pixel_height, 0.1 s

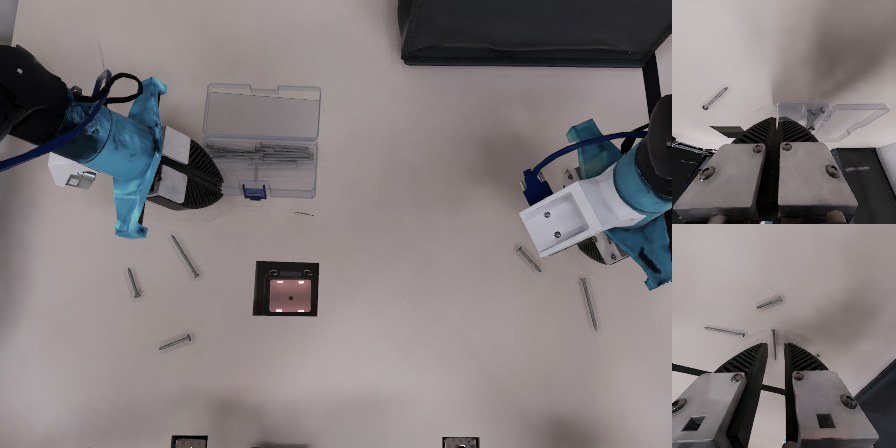R 254 657 181, 0 100 0, -37 0 93, 21. L -150 664 230, 52 85 -4, 5 2 100, 2. Camera 692, -1 96 27, 100 1 0

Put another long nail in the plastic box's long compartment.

R585229035499500500501 L209187027500500500498
